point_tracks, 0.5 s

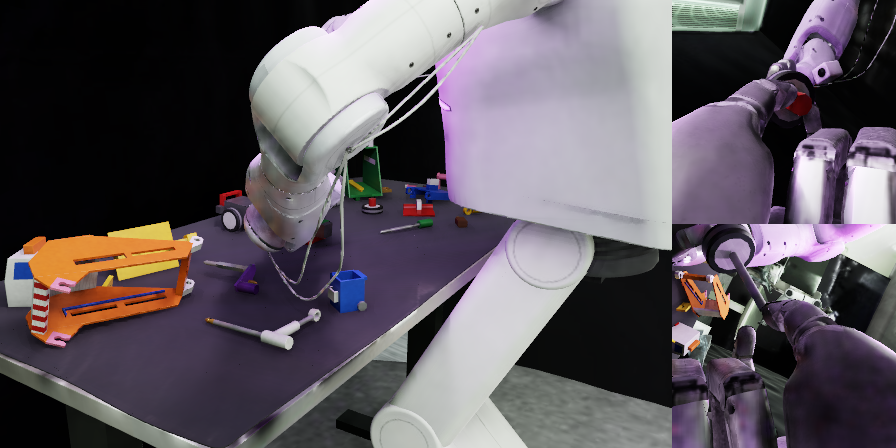R -51 -245 1122, 13 62 -77, 92 -37 -14, 16, tips -36 -83 196, -33 -103 194, -18 -75 99, 1 -78 91, 19 -87 80. L -26 -155 1072, 49 -82 31, 0 36 93, 14, tips -40 84 193, -39 106 194, -17 75 101, 3 76 93, 21 82 84. Camera 338, 0 -97 -26
0: (301.6, 60.3, 1.214)
1: (298.8, 92.2, 1.124)
2: (316.7, 84.3, 1.119)
3: (-0.036, -0.083, 0.196)
4: (-0.033, -0.103, 0.194)
5: (-0.018, -0.075, 0.099)
6: (0.001, -0.078, 0.091)
7: (0.019, -0.087, 0.080)
10: (285.3, 189.9, 1.034)
11: (321.1, 139.1, 1.088)
12: (320.8, 129.4, 1.056)
13: (-0.040, 0.084, 0.193)
14: (-0.039, 0.106, 0.194)
15: (-0.017, 0.075, 0.101)
16: (0.003, 0.076, 0.093)
17: (0.021, 0.082, 0.084)

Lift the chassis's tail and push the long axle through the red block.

0: (300.9, 60.4, 1.216)
1: (290.4, 96.6, 1.129)
2: (324.9, 81.8, 1.120)
3: (-0.040, -0.075, 0.200)
4: (-0.036, -0.112, 0.198)
10: (282.5, 189.6, 1.028)
11: (319.2, 137.4, 1.076)
12: (319.1, 131.6, 1.058)
